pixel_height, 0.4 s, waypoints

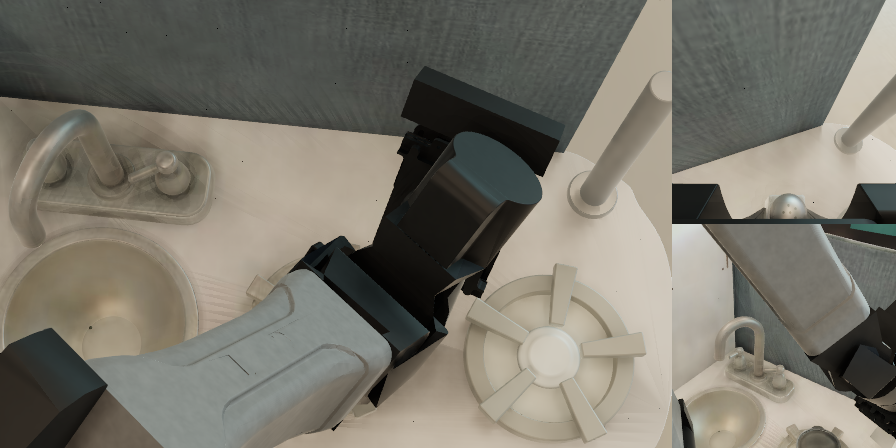R 83 746 253, 31 67 68, 91 1 -42, 28. Camera 823, 0 95 32, 100 0 0

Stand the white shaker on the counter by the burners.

R431184070505527498472
